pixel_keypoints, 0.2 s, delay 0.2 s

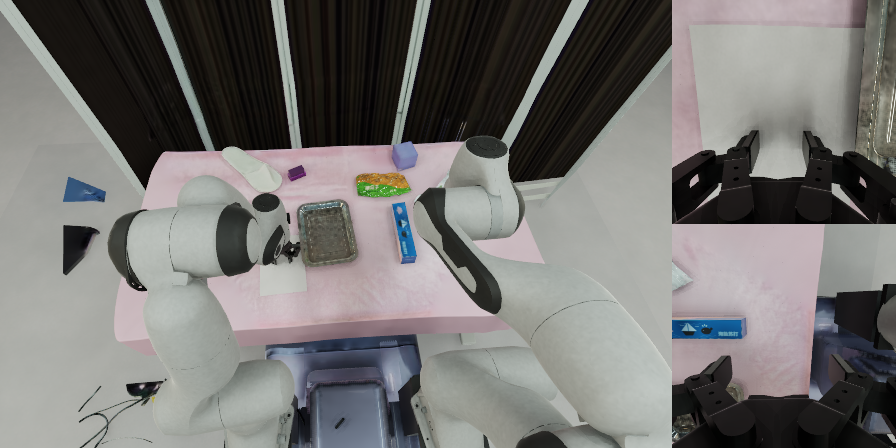R 265 42 903, 2 54 84, 10 84 -54, 85. L -178 117 1204, 0 53 85, 99 -10 7, 40. Camera 1101, -1 -53 -85

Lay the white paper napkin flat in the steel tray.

L435520515450544513430547513
